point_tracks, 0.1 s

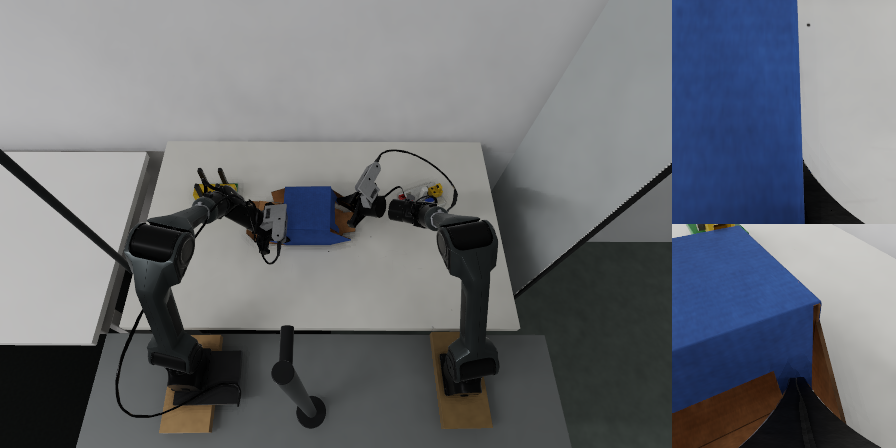R 17 -61 1120, -80 -14 58, 46 -78 44, 0. L -140 39 1089, 55 43 72, -2 86 -50, 2. Camera 1014, 0 -48 -88
0: (379.7, 207.1, 1.050)
1: (340.7, 204.8, 1.116)
2: (343.9, 199.3, 1.125)
10: (252.7, 219.2, 1.003)
11: (283.6, 242.2, 1.083)
12: (284.3, 234.9, 1.094)

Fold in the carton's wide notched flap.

0: (374.6, 207.8, 1.054)
1: (335.8, 205.8, 1.119)
2: (338.9, 200.3, 1.128)
10: (250.8, 217.5, 1.005)
11: (281.1, 239.0, 1.090)
12: (281.6, 232.4, 1.099)
